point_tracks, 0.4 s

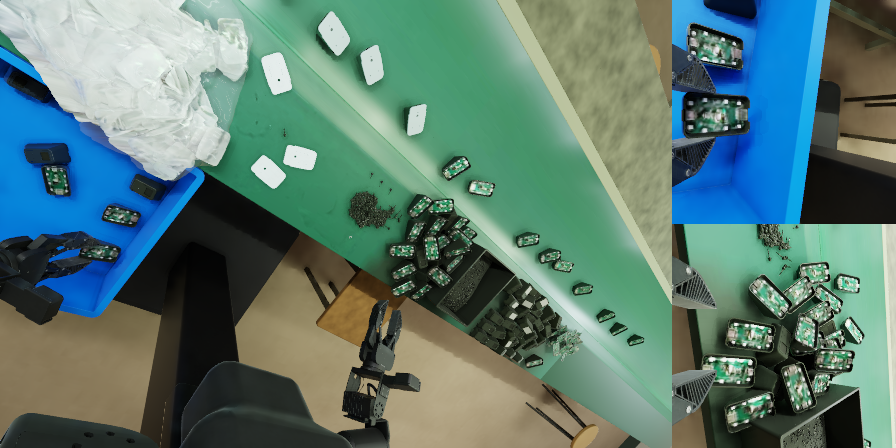R 151 229 891, 34 -78 52, 63 60 50, 57. L -523 57 692, 14 -8 99, -51 85 15, 42. Camera 714, 35 36 -86
0: (379.7, 352.2, 0.828)
1: (383.6, 301.7, 0.872)
2: (399.1, 315.1, 0.910)
10: (27.1, 262.1, 0.574)
11: (82.2, 263.0, 0.697)
12: (93.9, 238.5, 0.688)

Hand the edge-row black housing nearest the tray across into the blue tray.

0: (378.9, 349.9, 0.847)
1: (385.1, 301.3, 0.894)
2: (398.3, 315.7, 0.933)
10: (34.0, 255.7, 0.595)
11: (90.4, 249.6, 0.714)
12: (94.1, 241.9, 0.711)
